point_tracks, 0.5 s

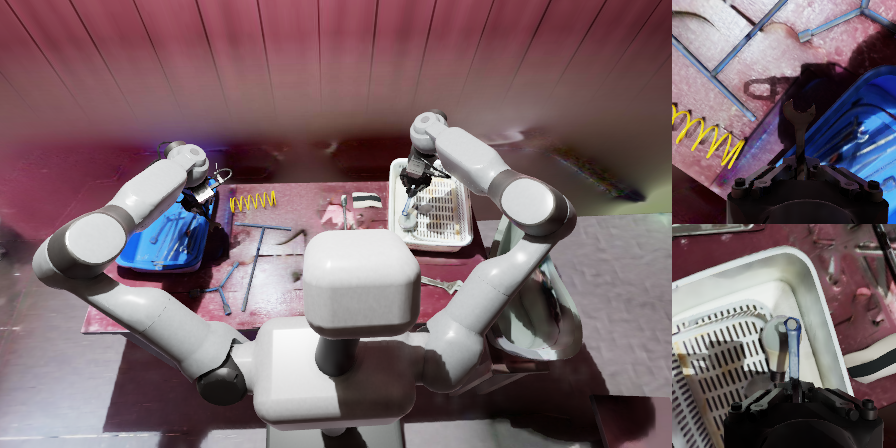R 236 -90 1272, 2 45 89, -93 -32 19, 10. L -395 -30 1215, -12 40 91, -76 55 -34, 10. Camera 1158, 1 -51 -86
0: (416.6, 174.2, 1.165)
1: (415.4, 197.0, 1.270)
2: (406.2, 194.1, 1.275)
10: (197.0, 195.8, 1.106)
11: (200.5, 216.9, 1.210)
12: (209.2, 211.4, 1.220)

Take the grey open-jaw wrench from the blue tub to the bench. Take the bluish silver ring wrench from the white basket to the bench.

0: (372.7, 197.7, 1.140)
1: (372.4, 217.2, 1.248)
2: (366.0, 217.0, 1.248)
10: (222.5, 213.2, 1.126)
11: (225.7, 230.5, 1.233)
12: (231.6, 227.4, 1.239)
